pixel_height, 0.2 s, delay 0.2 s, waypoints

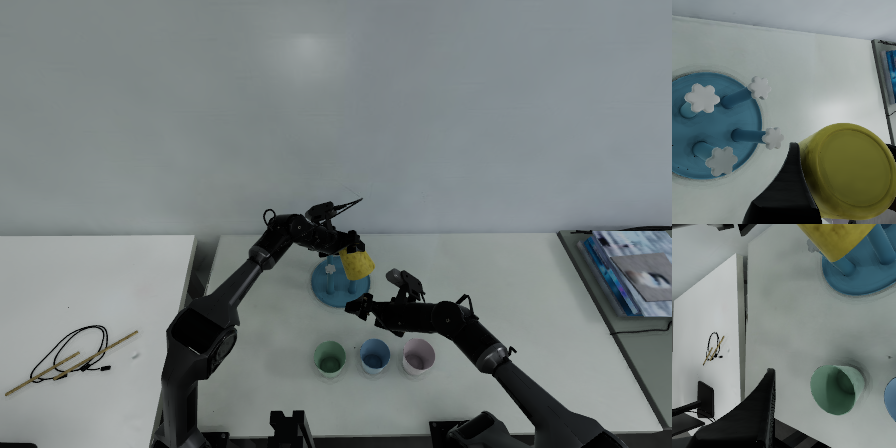R 71 721 337, -67 65 35, 70 72 0, 96. L 40 702 508, 63 72 28, 78 -57 -26, 62. Camera 940, 0 77 64, 100 -1 0

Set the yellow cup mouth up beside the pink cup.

R377302246485525529500 L346256256474477473481
